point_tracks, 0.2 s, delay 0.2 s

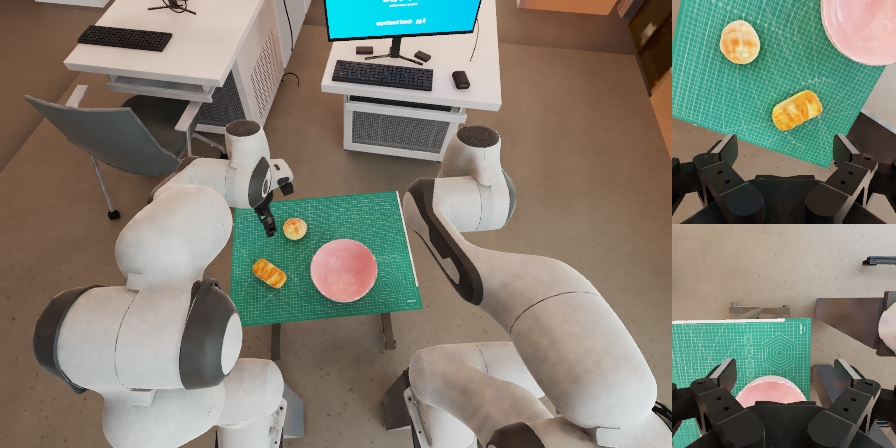R 252 23 904, 4 53 85, 7 85 -53, 85. L -196 -6 1017, -3 58 82, 46 73 -50, 85. Camera 1134, -2 -50 -86
0: (450.5, 205.2, 0.802)
1: (435.1, 215.3, 0.931)
2: (444.5, 252.4, 0.876)
10: (258.0, 193.7, 0.919)
11: (271.5, 236.3, 0.991)
12: (257.4, 208.4, 1.043)

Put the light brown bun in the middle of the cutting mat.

10: (271.9, 186.0, 0.979)
11: (285.0, 226.7, 1.049)
12: (265.8, 203.6, 1.098)
